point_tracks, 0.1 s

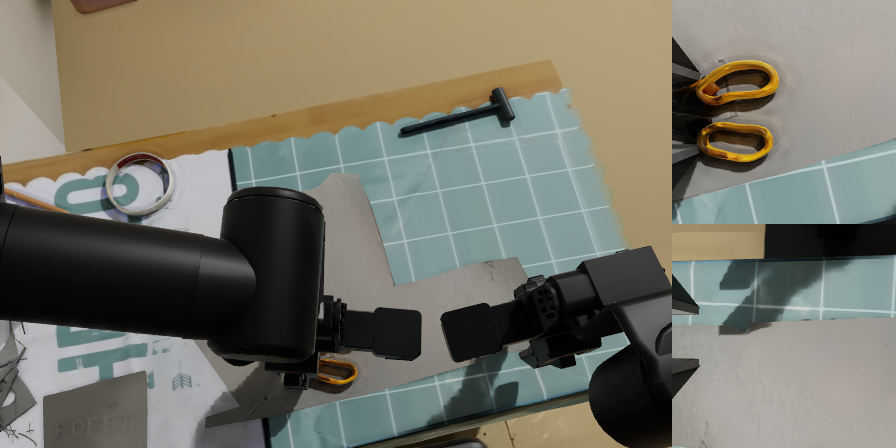R 223 129 706, 0 35 94, -23 -91 34, 33. L -43 154 733, 0 35 94, -6 93 -35, 49. Camera 756, 0 -35 -94
0: (563.5, 313.3, 0.593)
1: (535.2, 357.5, 0.697)
2: (519.6, 312.8, 0.715)
10: (293.6, 332.8, 0.621)
11: (298.0, 380.2, 0.721)
12: (302.6, 322.8, 0.745)

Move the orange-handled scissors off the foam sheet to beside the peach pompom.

0: (563.2, 313.4, 0.593)
1: (534.9, 357.6, 0.697)
2: (519.4, 312.7, 0.715)
10: (292.0, 329.4, 0.606)
11: (298.4, 359.7, 0.714)
12: (300.3, 336.6, 0.723)
